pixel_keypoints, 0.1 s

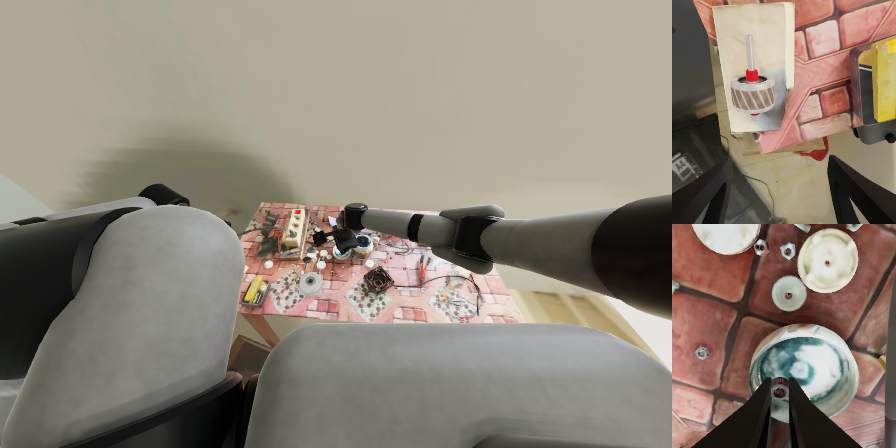R 26 100 746, -5 72 69, -25 -68 69, 10. L -366 126 583, 1 70 71, 92 28 -28, 59. Base. Camera 633, 0 -70 -72

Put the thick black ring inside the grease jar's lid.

R511507512508544517507537506 L354525500387572498365557502
